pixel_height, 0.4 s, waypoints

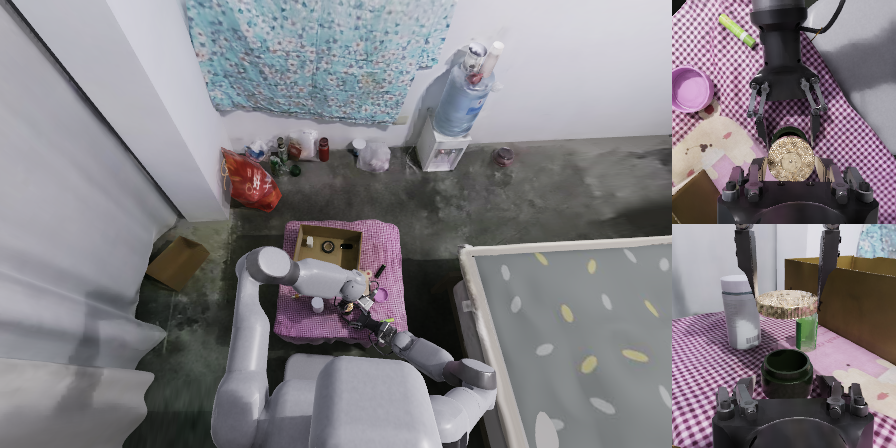R 73 1437 311, -78 35 53, 56 0 83, 68. L 76 1340 310, 0 100 0, -63 0 -77, 52. Camera 1446, 2 89 46, 100 -2 0

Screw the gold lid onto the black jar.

R345310007500500500488 L347305106500500500459
